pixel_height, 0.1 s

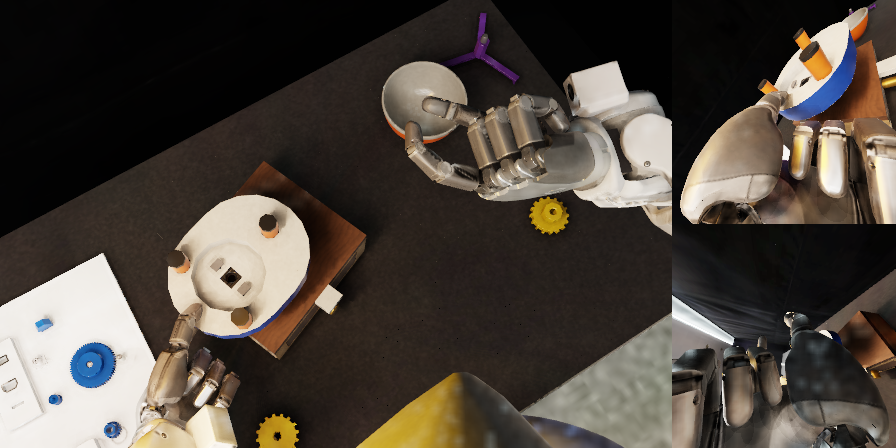R 86 577 290, -83 -14 55, 37 60 71, 48, tips -48 -65 197, -45 -123 201, -22 -78 99, -2 -81 93, 16 -87 81. L -159 787 135, 35 0 94, 1 100 0, 29, tips -44 77 190, -43 120 197, -20 79 100, 0 81 94, 18 85 83. Camera 955, 0 95 30, 100 0 0

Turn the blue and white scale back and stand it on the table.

R419120372500500500503t500500500i500500500m500500500l500500500 L201314168500500500471t500499500i500499500
